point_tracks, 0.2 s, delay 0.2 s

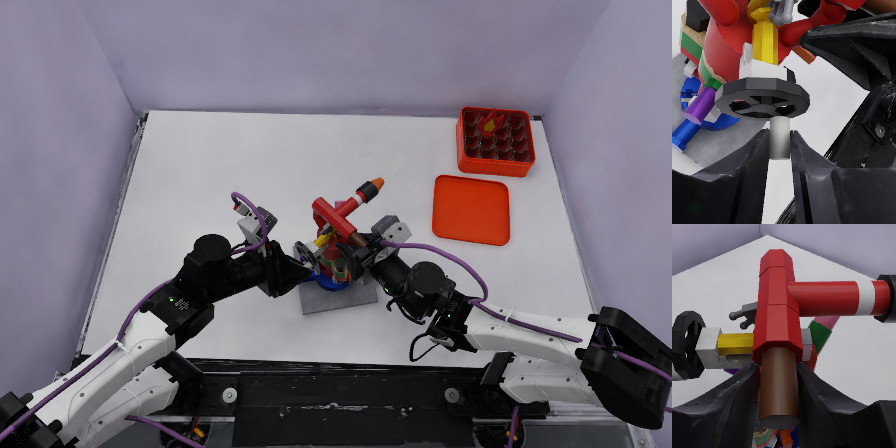R 22 32 851, -66 -65 37, 75 -57 35, 23. L -63 83 847, 81 -29 51, 58 29 -76, 14. Camera 965, 0 -51 -86
0: (393.5, 285.9, 0.806)
1: (339.2, 247.7, 0.843)
2: (356.3, 234.3, 0.858)
10: (243.4, 292.1, 0.786)
11: (307.2, 272.1, 0.835)
12: (297.6, 265.4, 0.860)

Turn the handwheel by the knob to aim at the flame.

0: (393.5, 285.9, 0.806)
1: (343.9, 243.9, 0.847)
2: (351.8, 237.8, 0.854)
10: (243.8, 292.4, 0.777)
11: (306.7, 270.7, 0.830)
12: (298.6, 265.3, 0.850)
